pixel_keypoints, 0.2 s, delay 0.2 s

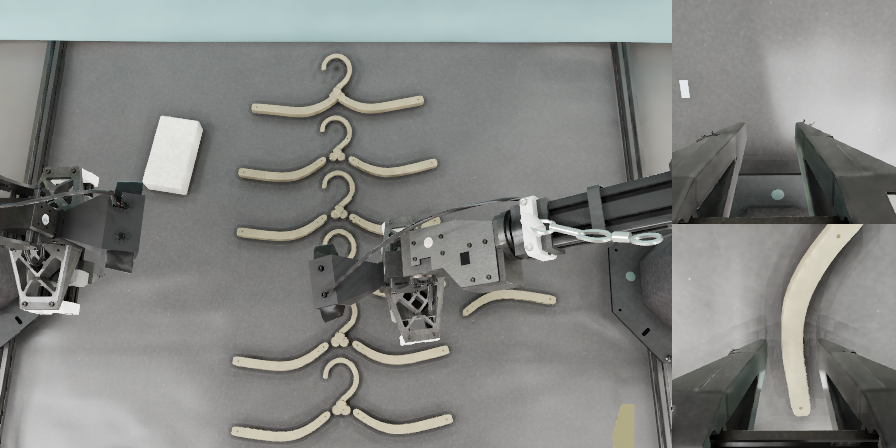R 94 89 806, 3 28 96, -13 -95 28, 25. L -277 39 702, 16 28 95, -3 96 -28, 25. Camera 818, 0 -28 -96

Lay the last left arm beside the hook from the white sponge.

R621567455608625461600564464 L201508500262581499268519501
